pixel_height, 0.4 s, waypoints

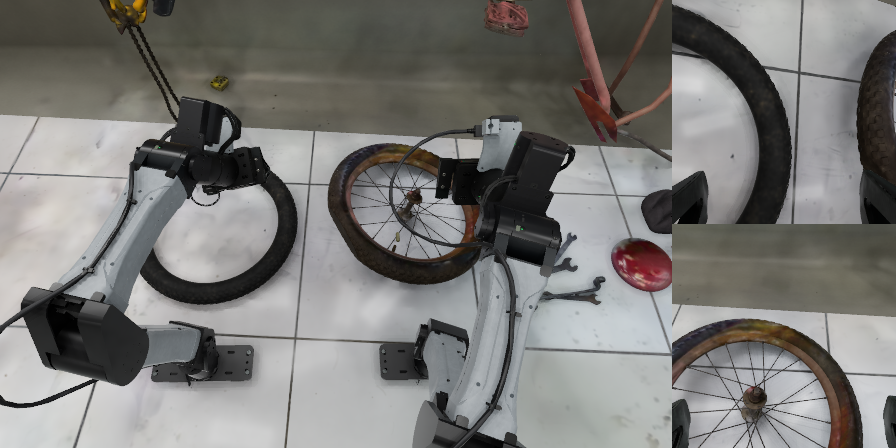R 230 537 410, -1 52 85, 100 -1 2, 98. L -174 638 464, 27 82 51, 95 -32 2, 75. Camera 867, 0 88 48, 100 0 0

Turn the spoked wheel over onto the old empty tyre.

L311188133497498440499
